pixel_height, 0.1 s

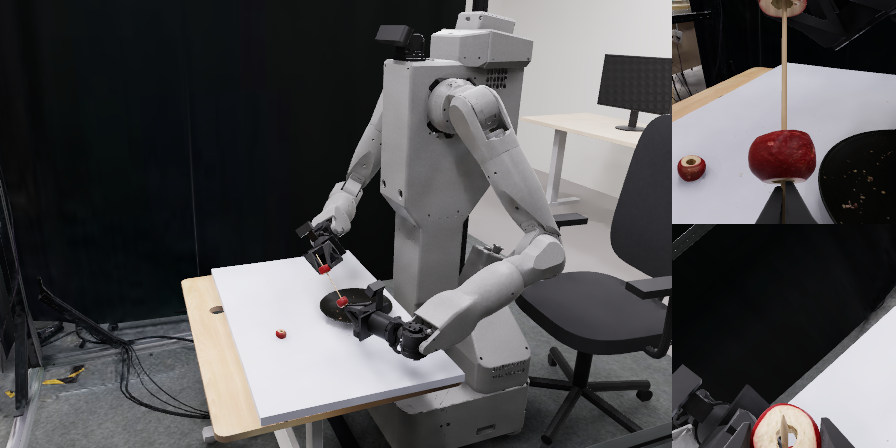R -30 596 1300, 1 4 -100, -80 59 2, 31. L 32 681 1233, -71 0 71, 71 1 71, 1. Camera 780, 0 34 94, 100 0 0

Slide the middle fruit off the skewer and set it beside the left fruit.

R315252218501500500498 L348310099500500500499
